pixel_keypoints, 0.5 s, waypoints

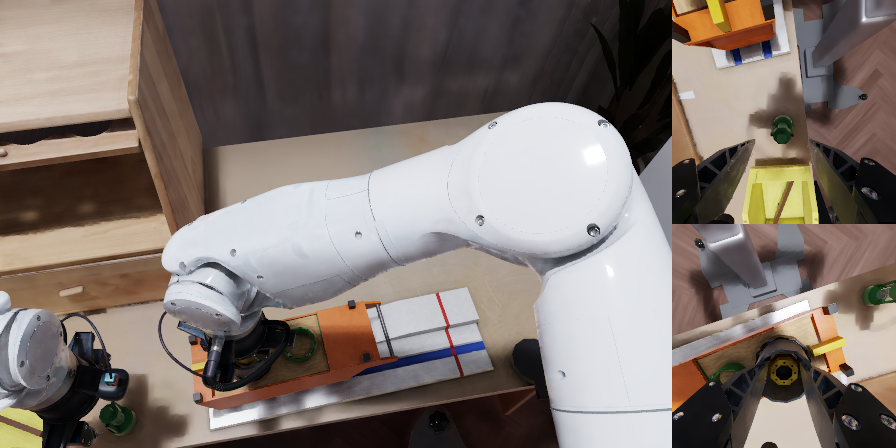R -128 178 709, -1 54 84, -99 -13 8, 38. L -329 254 687, 0 54 84, 1 84 -54, 62. Camera 817, 0 -55 -84

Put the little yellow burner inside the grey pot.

R396638500435692500387681501 L222740500256819502270732498
